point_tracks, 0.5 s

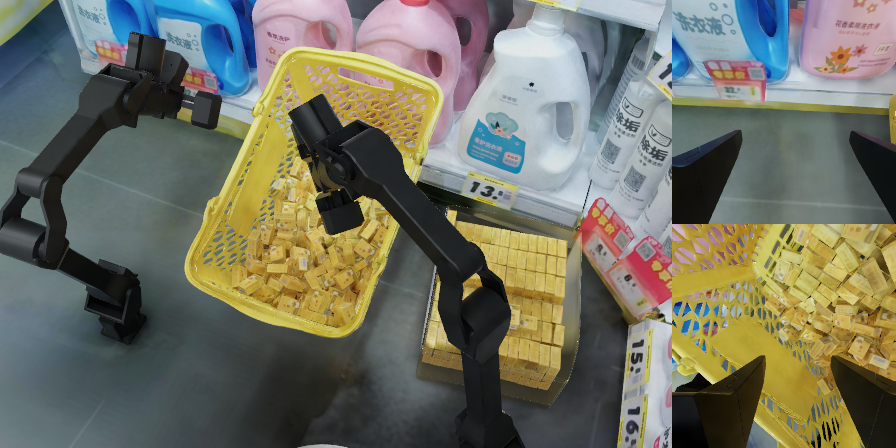R -29 -78 1047, -22 1 98, 31 95 6, 52. L -276 -231 1198, 28 -15 95, 93 28 -23, 86. Camera 1064, 0 -63 -78
0: (333.9, 170.7, 0.930)
1: (311.6, 156.6, 1.045)
2: (325.2, 197.7, 1.049)
10: (155.9, 100.0, 1.084)
11: (215.4, 109.4, 1.186)
12: (166.4, 96.0, 1.210)

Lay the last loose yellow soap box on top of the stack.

0: (337.7, 174.0, 1.050)
1: (310.0, 166.9, 1.163)
2: (294.5, 200.8, 1.140)
10: (155.9, 100.0, 1.084)
11: (215.4, 109.3, 1.186)
12: (166.4, 96.0, 1.210)
